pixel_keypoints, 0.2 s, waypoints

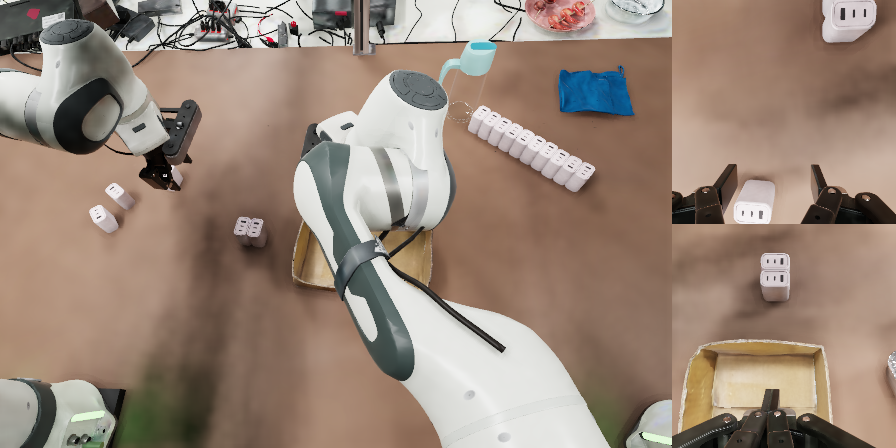R -9 -13 738, -28 39 88, 17 -88 44, 0. L -331 -107 843, 9 44 89, -19 89 -42, 66. Camera 782, -5 -46 -89

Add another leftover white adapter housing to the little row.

R516445500494497500496483500 L300356535320434531336391528
